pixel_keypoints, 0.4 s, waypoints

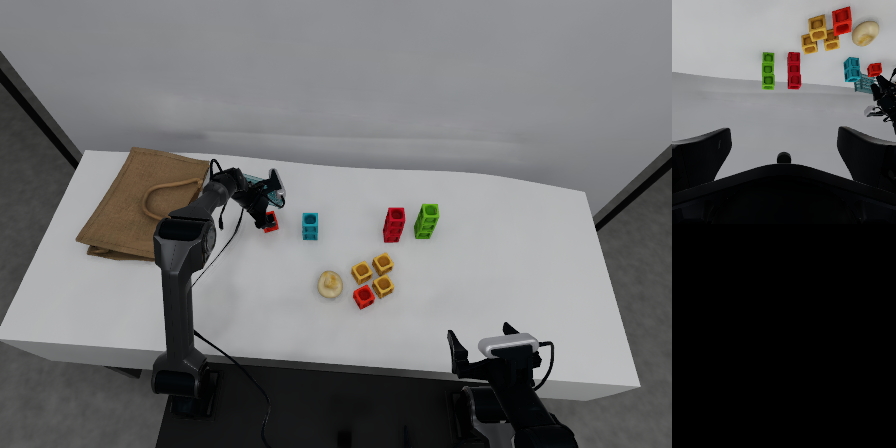R 268 205 764, -13 -50 86, -99 10 -9, 100. L -195 -31 1188, 29 31 91, -37 -84 40, 69. Camera 1101, 2 -50 -86

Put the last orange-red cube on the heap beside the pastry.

R675745500 L411461518426464518436505514
